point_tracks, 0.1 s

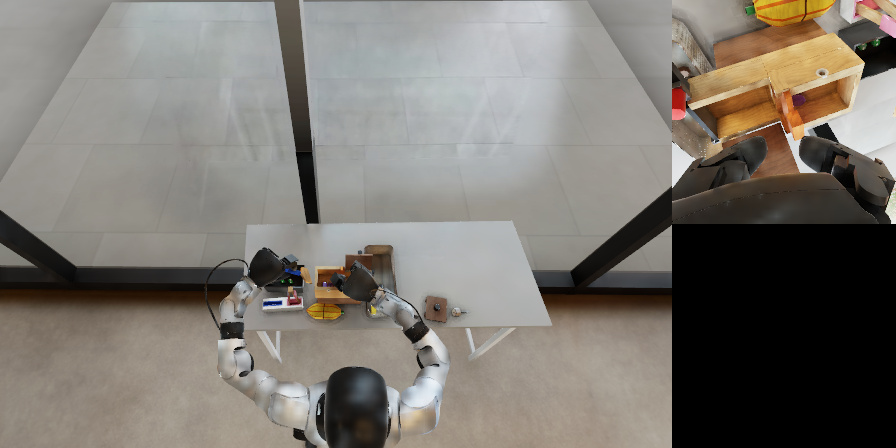R 38 161 1108, -18 -4 98, -94 -29 -18, 25, tips -20 82 123, -18 115 116, -53 60 56. L -131 129 1070, 45 8 89, 67 -68 -28, 12, tips 1 72 125, 0 91 128, 42 40 58. Camera 1204, -1 -53 -85
0: (358.8, 287.5, 0.990)
1: (356.2, 281.0, 1.112)
2: (341.8, 277.0, 1.104)
3: (-0.020, 0.082, 0.123)
4: (-0.018, 0.115, 0.116)
5: (-0.053, 0.060, 0.056)
10: (263.5, 271.0, 0.963)
11: (293.4, 265.8, 1.065)
12: (286.1, 273.3, 1.074)
13: (0.001, 0.072, 0.125)
14: (0.000, 0.091, 0.128)
15: (0.042, 0.040, 0.058)

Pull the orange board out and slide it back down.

0: (344.6, 297.9, 1.005)
1: (352.1, 278.1, 1.120)
2: (334.5, 276.8, 1.118)
3: (-0.020, 0.083, 0.123)
4: (-0.018, 0.115, 0.115)
10: (263.6, 270.9, 0.963)
11: (292.1, 267.2, 1.067)
12: (287.5, 271.8, 1.072)
13: (0.001, 0.073, 0.125)
14: (0.000, 0.092, 0.129)
